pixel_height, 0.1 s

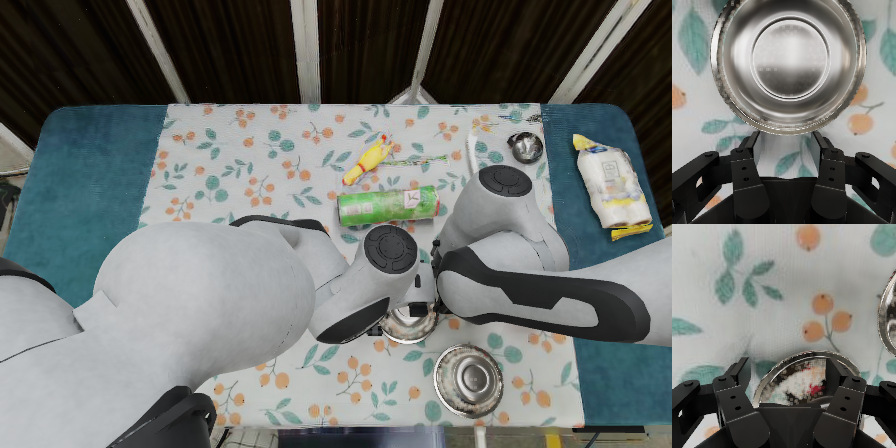R 196 821 217, -9 98 -20, 2 -20 -98, 66. L 67 833 186, -1 100 0, -1 0 -100, 45. Camera 850, 0 92 40, 100 0 0

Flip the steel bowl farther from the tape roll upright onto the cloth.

R431286034495500501501 L373308016500500499499
